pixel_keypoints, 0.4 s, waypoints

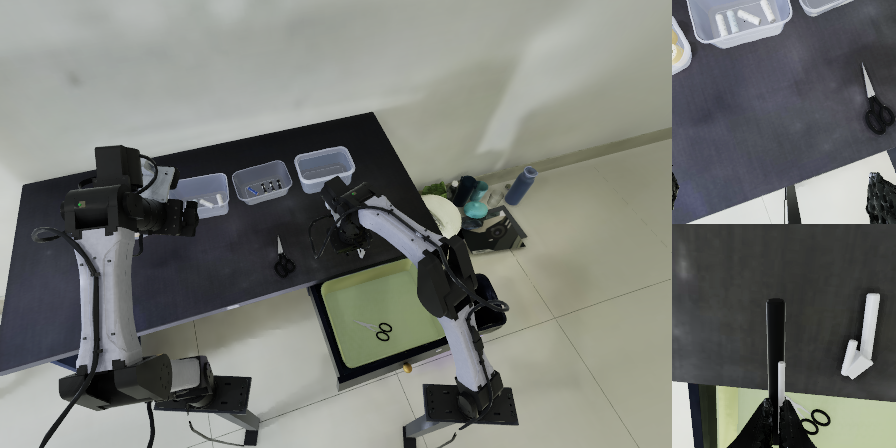R 26 66 1014, -9 47 88, 92 -29 25, 6. L -334 -11 767, 0 5 100, 100 6 0, 94. Camera 960, 2 -55 -84

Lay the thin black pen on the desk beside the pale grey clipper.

R502508556498543548504541544 L308486500366495500308490500
